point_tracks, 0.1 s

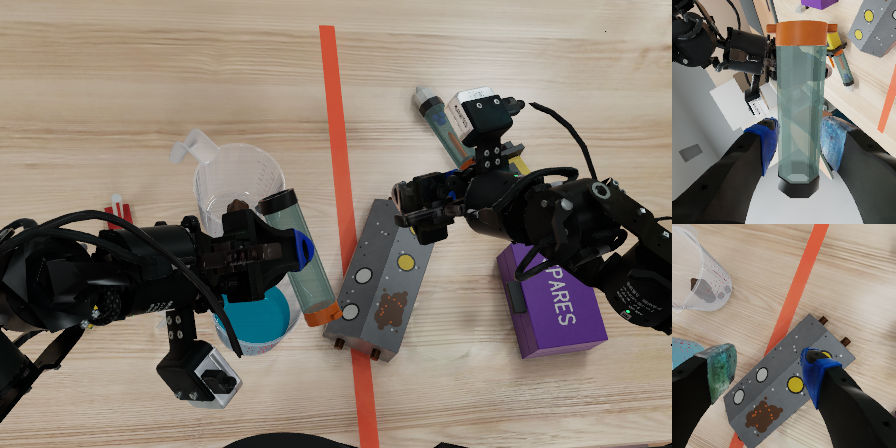R 79 -34 819, -54 -15 83, 83 -23 50, 40. L -33 21 639, 74 -8 67, -65 13 74, 27. Camera 865, 18 -38 -91
0: (504.1, 205.5, 0.720)
1: (392.6, 195.6, 0.804)
2: (440.7, 182.5, 0.834)
10: (153.0, 269.9, 0.560)
11: (274.2, 254.8, 0.657)
12: (312.1, 248.3, 0.622)

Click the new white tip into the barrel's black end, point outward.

0: (531.5, 211.1, 0.724)
1: (421.0, 196.8, 0.811)
2: (469.1, 185.7, 0.839)
10: (152.9, 270.0, 0.560)
11: (284.5, 253.3, 0.647)
12: (300.7, 250.5, 0.632)
